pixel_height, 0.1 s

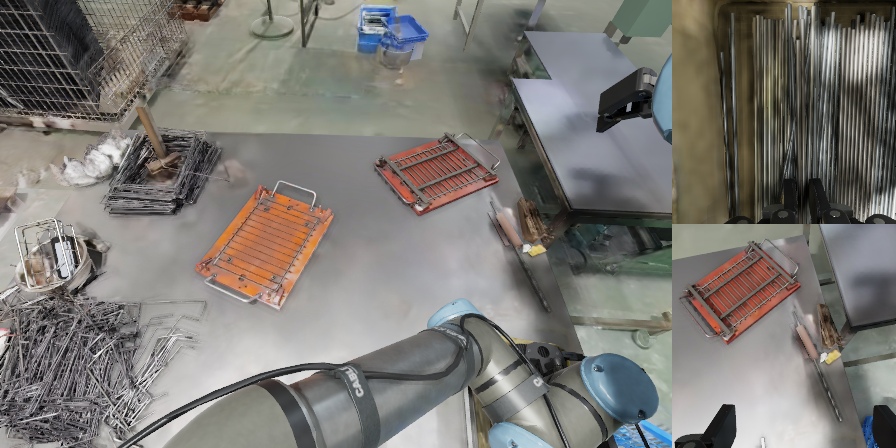R 394 283 362, 11 88 46, 97 0 -24, 88. L 333 746 94, 0 100 4, 100 1 -9, 12. Camera 768, 0 80 60, 100 0 0

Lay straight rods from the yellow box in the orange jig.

R637131485500500500500 L509417021500500500499
